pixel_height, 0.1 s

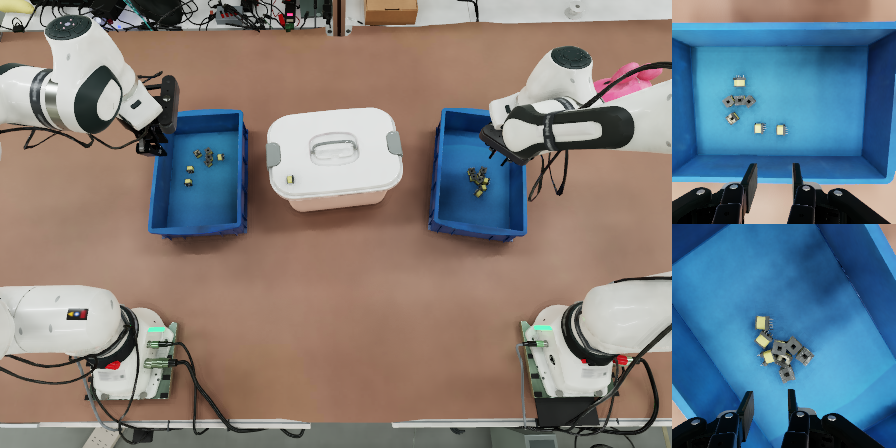R 422 929 527, 0 100 -2, -77 1 64, 32. L -419 828 503, 0 100 -1, 6 -1 -100, 34. Camera 1040, -1 94 35, 100 1 0

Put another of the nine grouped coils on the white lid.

R496153106502496500499 L162146212500500500499
